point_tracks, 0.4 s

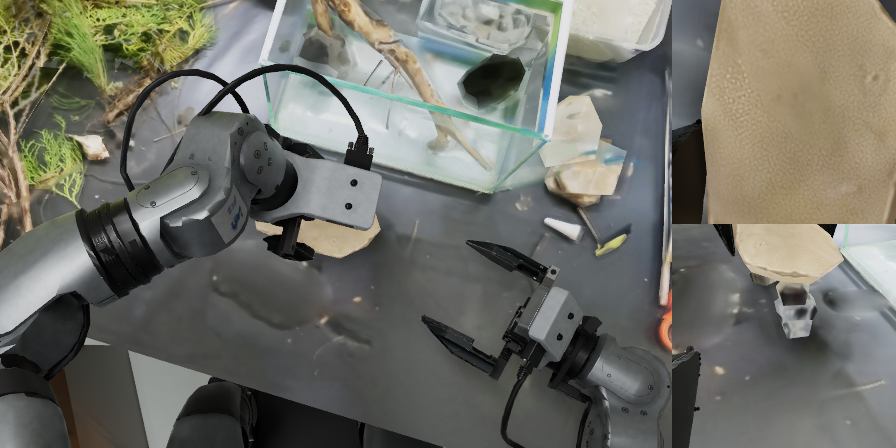R 112 58 648, -85 -48 23, 52 -83 19, 79. L -19 -7 664, 36 26 90, -22 96 -19, 67. Camera 713, 6 -18 -98
0: (572.8, 351.0, 0.621)
1: (428.9, 330.2, 0.639)
2: (479.8, 241.0, 0.657)
10: (259.8, 176.4, 0.557)
11: (306.4, 260.4, 0.656)
12: (326.7, 174.3, 0.673)

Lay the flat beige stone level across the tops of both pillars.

0: (572.8, 350.9, 0.620)
1: (428.6, 330.5, 0.639)
2: (479.9, 240.6, 0.657)
10: (259.8, 178.3, 0.559)
11: (304.5, 268.5, 0.657)
12: (327.4, 170.4, 0.677)
